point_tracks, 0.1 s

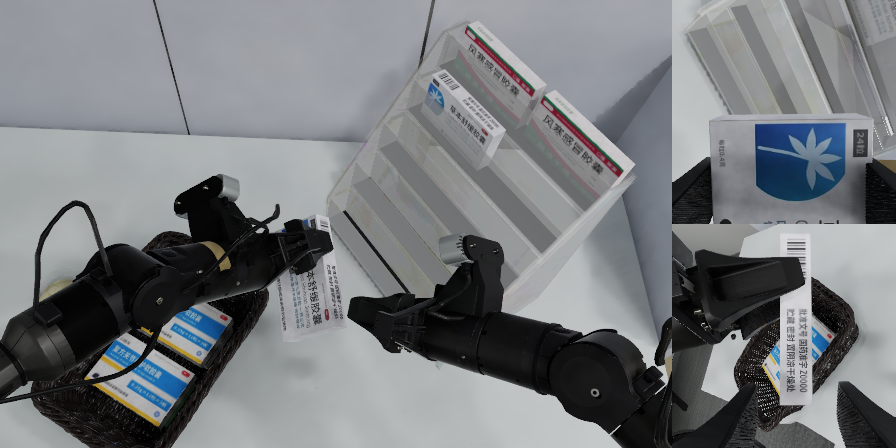R 39 87 624, -75 -13 65, 64 14 76, 43. L -43 31 698, 57 -10 81, 76 -31 -57, 72. Camera 897, 4 -50 -86
0: (479.8, 338.9, 0.546)
1: (355.0, 308.4, 0.600)
2: (391.7, 310.7, 0.648)
10: (221.5, 267.7, 0.600)
11: (328.1, 239.8, 0.671)
12: (269.9, 262.4, 0.724)

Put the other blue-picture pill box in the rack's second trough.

0: (473.4, 337.8, 0.551)
1: (350.0, 309.2, 0.606)
2: (387.3, 312.1, 0.654)
10: (223.4, 266.2, 0.596)
11: (331.3, 237.3, 0.665)
12: (274.1, 259.2, 0.719)
